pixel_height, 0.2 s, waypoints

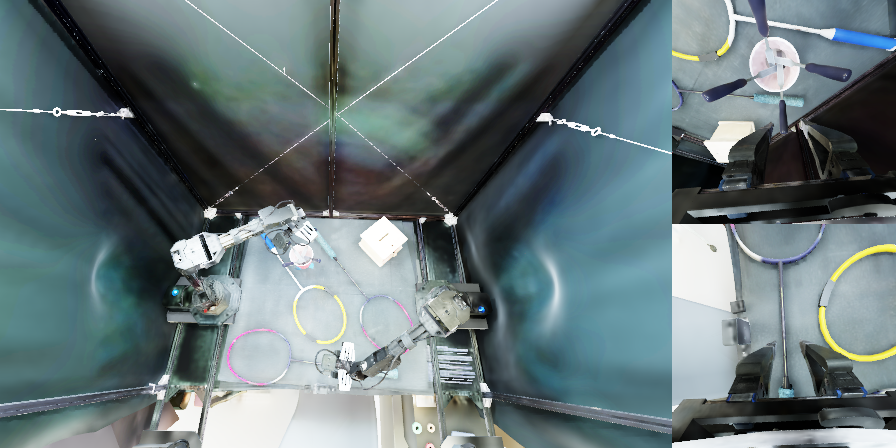R 9 1192 3, -55 83 7, 14 0 99, 34. L -98 1024 471, 10 99 10, -73 1 68, 39. Camera 1242, 2 89 45, 100 -2 0

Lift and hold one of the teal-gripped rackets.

R335365037501499498499 L306233217500500500499
